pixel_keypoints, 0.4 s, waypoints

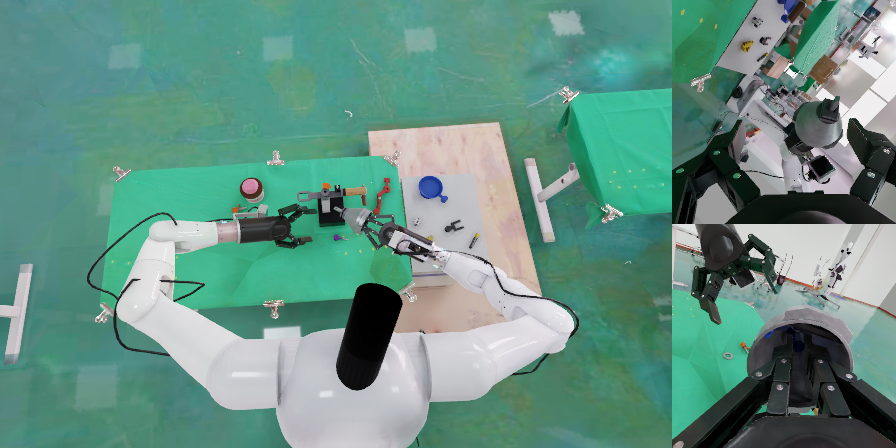R 61 -18 1105, -89 -43 18, 42 -90 -9, 12. L -64 4 1124, 91 -7 41, 17 -84 -52, 96. Camera 1415, 0 -30 -95

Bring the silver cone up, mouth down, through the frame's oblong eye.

R556530540522504547525496545 L458514548496486548489533548
